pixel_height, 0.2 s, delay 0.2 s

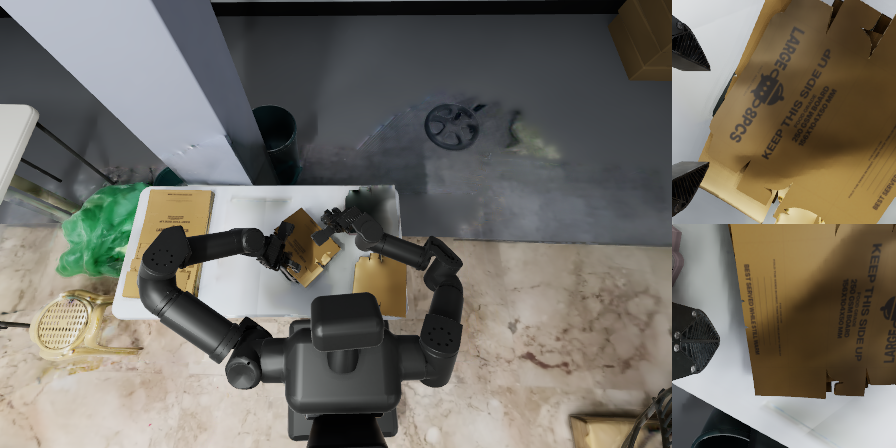R -55 1167 436, -36 88 32, -56 -47 68, 0. L -199 1185 239, 8 100 -2, 95 -8 -31, 82. Camera 1314, 0 94 33, 100 0 0

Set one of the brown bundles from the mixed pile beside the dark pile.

R319227118496500503500 L295264102502501498501
